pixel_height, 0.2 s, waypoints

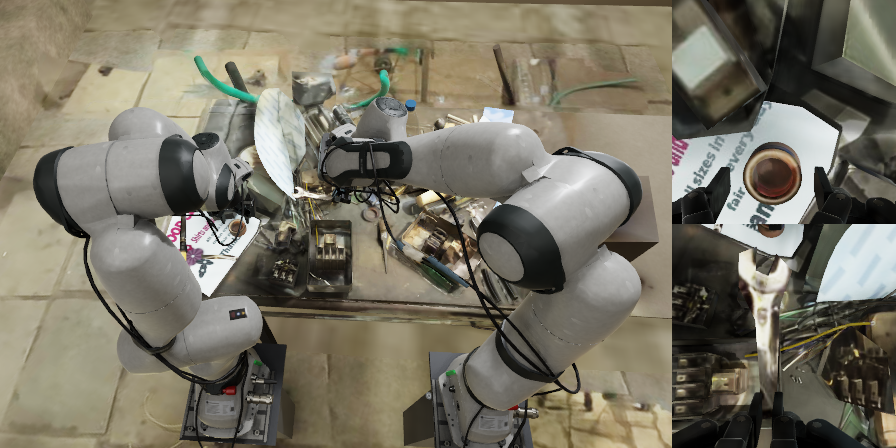R -7 931 630, -33 94 1, 5 1 100, 13. L -310 1064 638, -1 100 0, 100 1 -1, 69. Camera 1115, -1 86 51, 100 1 0

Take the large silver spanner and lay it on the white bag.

R336197184500500500488 L236213106495477499499
